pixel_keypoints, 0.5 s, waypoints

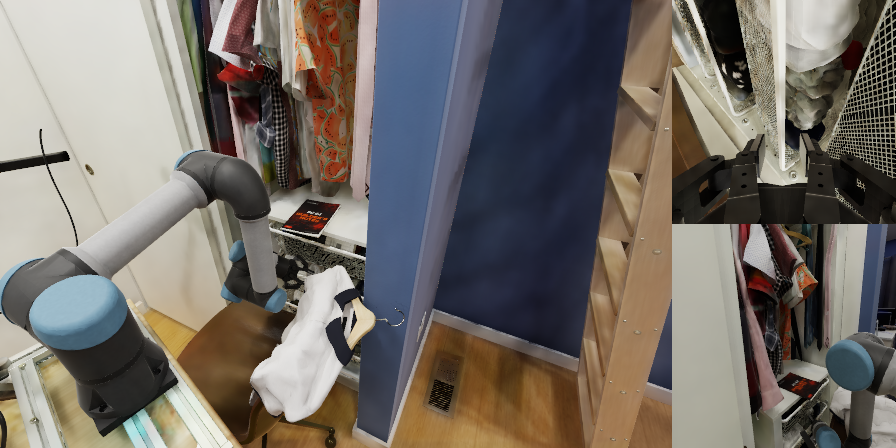R -102 202 1218, 78 39 49, 34 -92 19, 32. Camera 636, -1 -83 -56

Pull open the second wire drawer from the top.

R445568506470593506475574506
